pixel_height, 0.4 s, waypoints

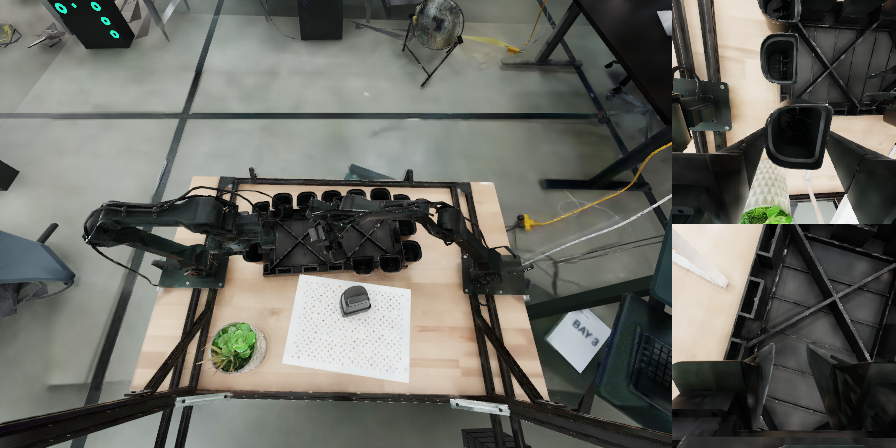R -37 883 343, -33 93 -13, -33 1 94, 36. L -240 762 280, 13 99 6, 99 -13 5, 61. Camera 941, 0 90 43, 100 0 0

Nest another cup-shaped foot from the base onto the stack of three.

R324239141470531532500 L261242229521501457484
